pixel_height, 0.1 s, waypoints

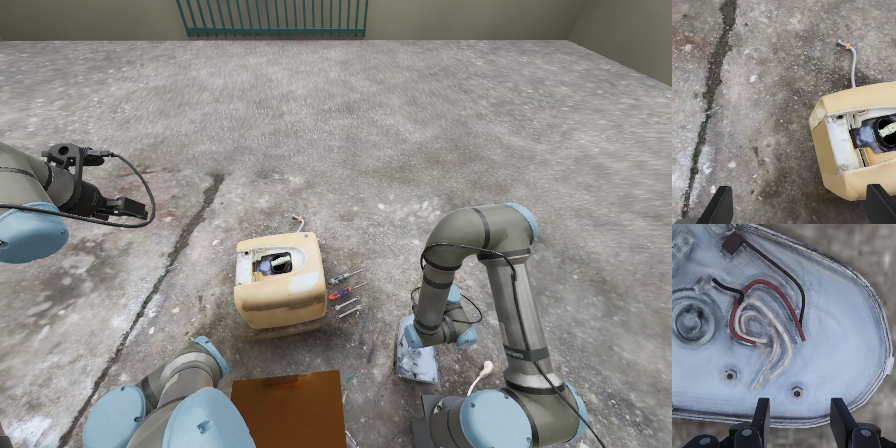R 421 1143 422, 0 100 0, -12 0 99, 45. L -480 485 433, 3 89 46, 100 -4 1, 87. Camera 1191, 2 75 66, 100 -3 0

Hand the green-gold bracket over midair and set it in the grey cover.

R427326062500501500501 L127217706500500500501
